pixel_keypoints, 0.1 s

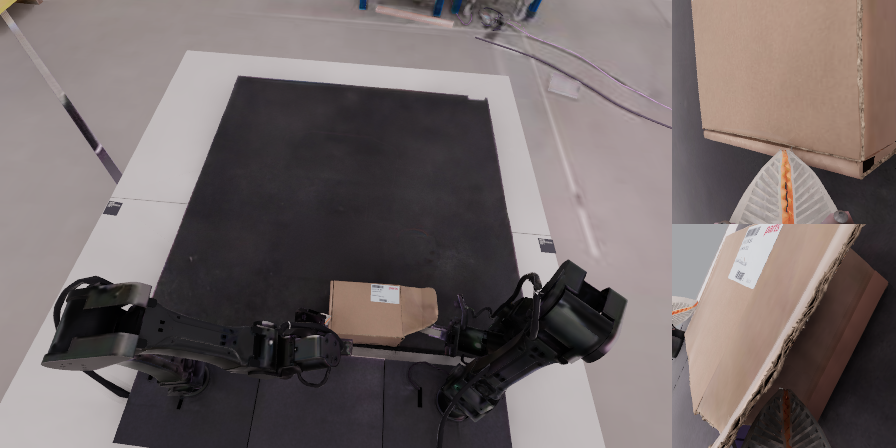R 197 240 820, -89 -13 44, 44 8 90, 0. L -23 212 799, 40 -19 90, -10 96 25, 0. Camera 885, 3 -53 -85

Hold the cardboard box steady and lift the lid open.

R639673471582653467584651468 L463680506487649507489638507
